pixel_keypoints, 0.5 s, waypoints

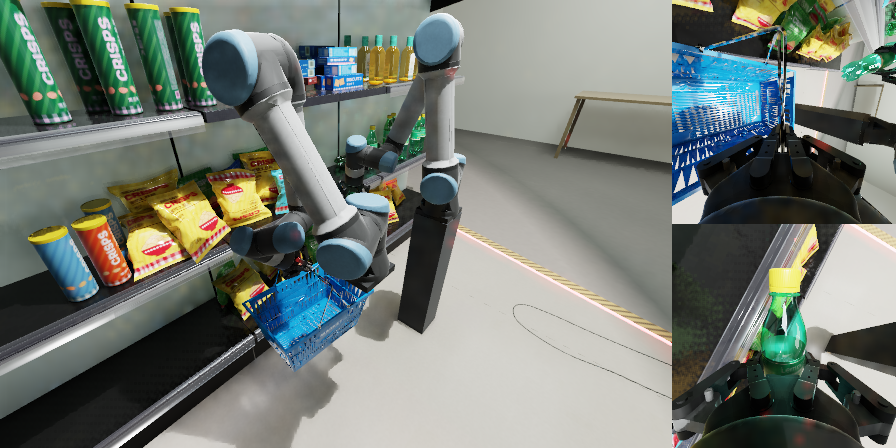R 76 -107 1273, 1 65 76, 96 22 -20, 55. L -99 146 989, 53 36 77, 52 -86 5, 6. Camera 1207, 0 -86 -51

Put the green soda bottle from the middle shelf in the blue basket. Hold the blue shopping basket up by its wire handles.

R498477430492512417499516421 L448550500472561500470567500
